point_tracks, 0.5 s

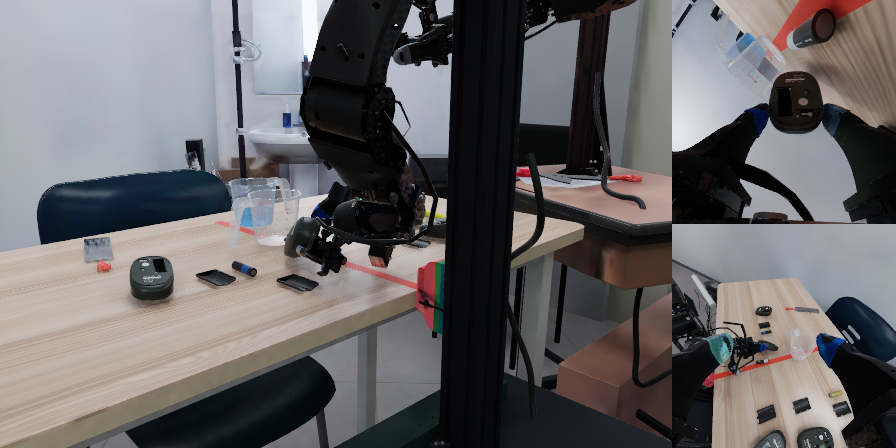R 75 -275 958, -88 38 -29, -41 -31 86, 91. L -43 16 915, -62 18 76, -32 83 -46, 57. Camera 289, 0 -97 -24
0: (442.6, 34.8, 0.993)
1: (398.9, 57.7, 0.911)
2: (366.2, 53.6, 1.005)
10: (358.4, 220.0, 0.824)
11: (299.8, 255.6, 0.898)
12: (316.7, 214.3, 0.933)

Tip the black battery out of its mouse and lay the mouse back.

10: (357.1, 207.5, 0.821)
11: (306.1, 234.1, 0.908)
12: (308.1, 211.8, 0.918)
